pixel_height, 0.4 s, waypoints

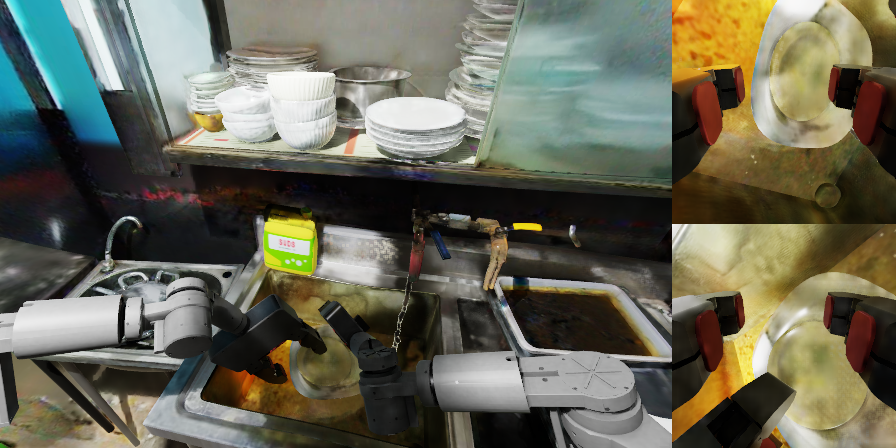R 12 789 588, -11 73 67, 66 56 -50, 106. L -100 804 491, 33 90 28, 83 -42 35, 106. Base. Head 0 35. Camera 876, 0 58 81, 100 0 0

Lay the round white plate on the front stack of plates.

R341326084499499499500 L300360072500500500500 B500500500
